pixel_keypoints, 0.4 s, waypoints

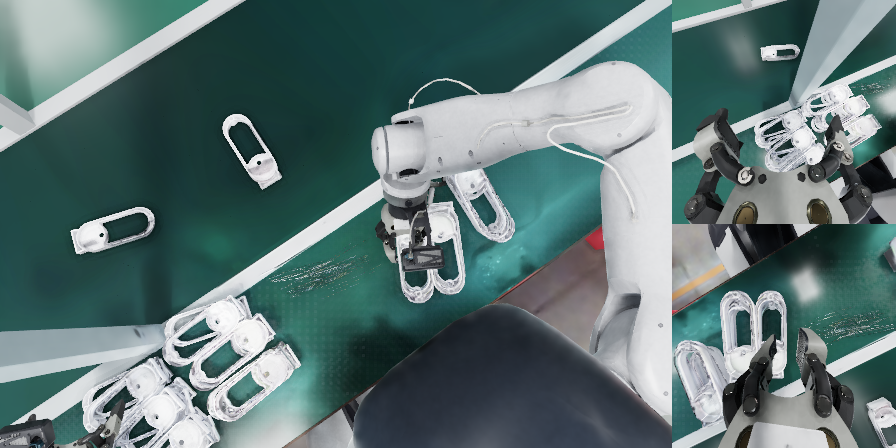R 124 54 1086, 6 71 70, -99 10 -2, 28. L -402 291 918, -14 -69 71, 98 -20 0, 121. Camera 1196, 0 -16 -99

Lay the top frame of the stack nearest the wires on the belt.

R566482547576548543554551543
